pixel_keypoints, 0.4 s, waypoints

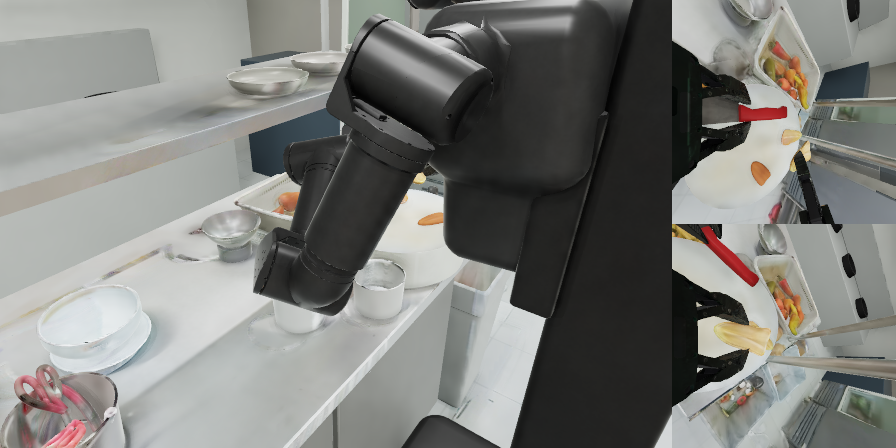R 215 -131 1239, -42 36 83, 86 -12 49, 46. L 59 -43 1119, 13 21 97, 99 0 -13, 35. Camera 685, -1 -87 -48

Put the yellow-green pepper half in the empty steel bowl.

R605397500569430501586428498 L518457543529476539521475536
